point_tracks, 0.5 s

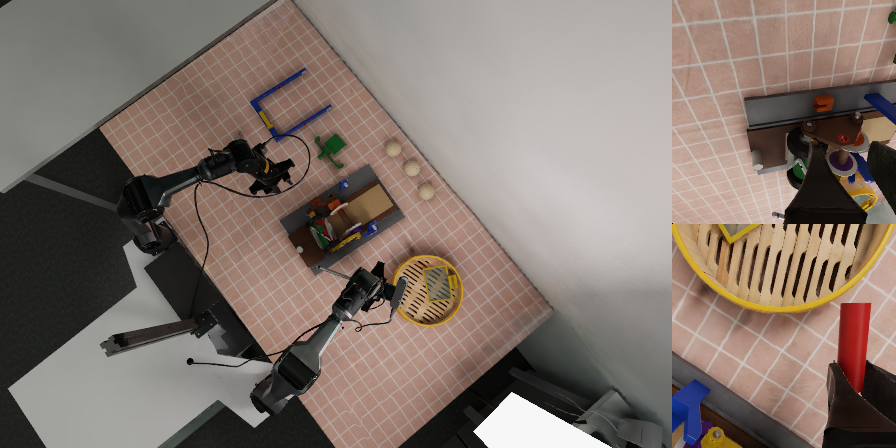R 119 188 1262, 21 20 96, -34 93 -12, 18. L -154 -114 1254, 34 25 91, 82 -55 -16, 36. Camera 1400, 0 -14 -99
0: (371.5, 285.8, 1.147)
1: (378.8, 282.2, 1.265)
2: (374.5, 294.4, 1.260)
10: (262.8, 170.0, 1.145)
11: (290.9, 179.4, 1.250)
12: (275.5, 190.2, 1.259)

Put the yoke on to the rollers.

0: (378.3, 296.5, 1.182)
1: (383.9, 300.3, 1.295)
2: (379.4, 305.1, 1.293)
10: (262.8, 169.9, 1.145)
11: (290.9, 179.3, 1.250)
12: (275.5, 190.2, 1.259)
